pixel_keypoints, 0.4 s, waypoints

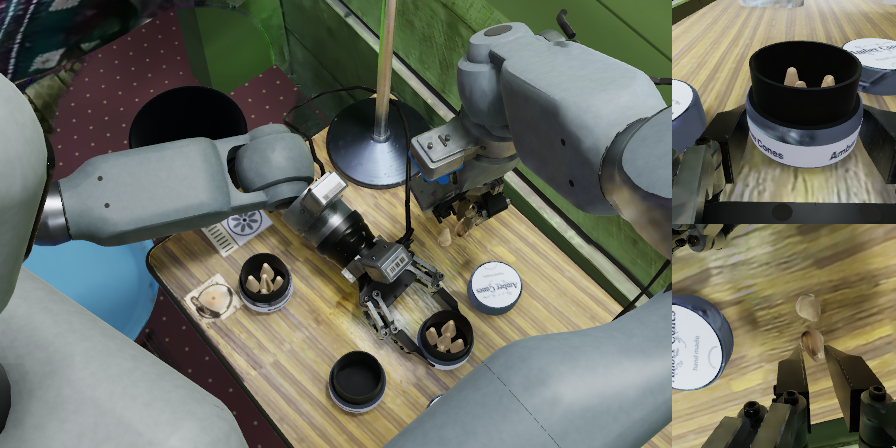R 161 -3 1042, 0 45 89, -46 -79 40, 16. L 131 141 989, 70 71 -6, -69 65 -32, 62. Camera 960, 0 -45 -89

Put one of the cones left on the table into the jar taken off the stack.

R642425500632505503624486497 L539569500589709501629644499
